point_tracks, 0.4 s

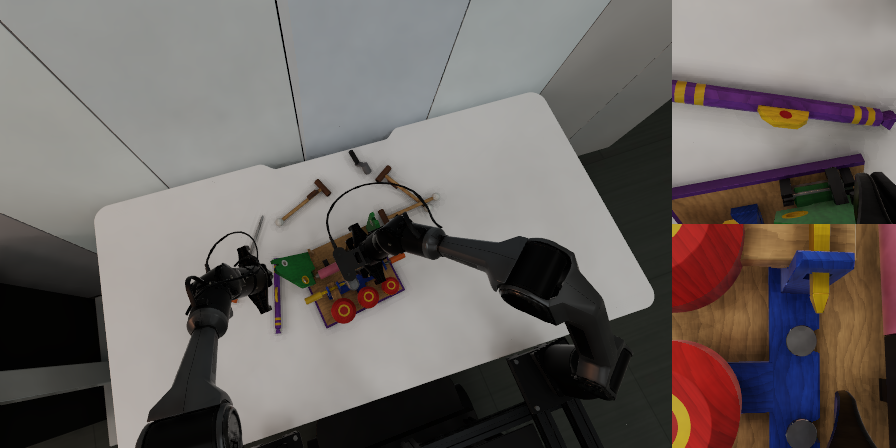R 44 88 881, -36 29 89, -44 -89 12, 46. L -158 120 825, 19 6 98, -38 -92 13, 0. Camera 916, 0 -31 -95
0: (376.4, 248.8, 0.775)
1: (359.9, 272.5, 0.877)
2: (347.9, 248.1, 0.885)
10: (243.6, 281.6, 0.707)
11: (265.1, 272.6, 0.826)
12: (268.2, 280.8, 0.823)

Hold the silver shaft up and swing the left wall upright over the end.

0: (374.6, 248.3, 0.777)
1: (353.7, 263.3, 0.882)
2: (350.1, 255.9, 0.884)
